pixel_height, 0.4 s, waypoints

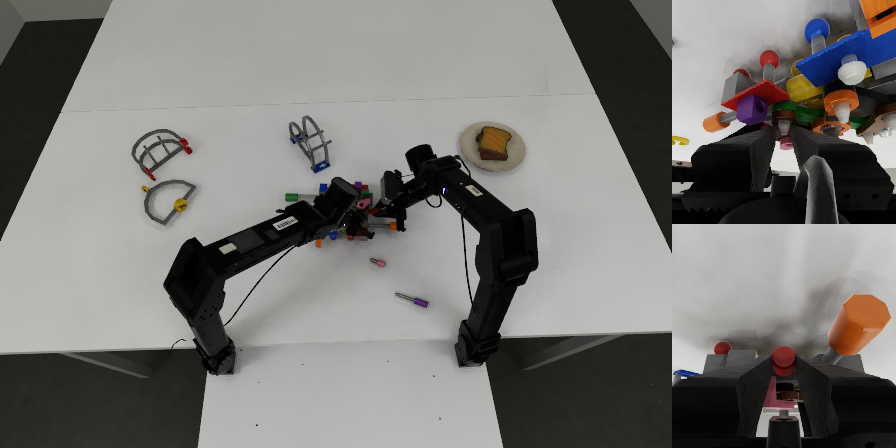R 92 873 524, -65 76 2, -4 0 -100, 20. L 32 844 496, 43 74 51, -77 0 64, 16. Camera 908, -2 87 49, 100 2 0

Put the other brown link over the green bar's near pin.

R378211035500500500480 L355215063499481501484
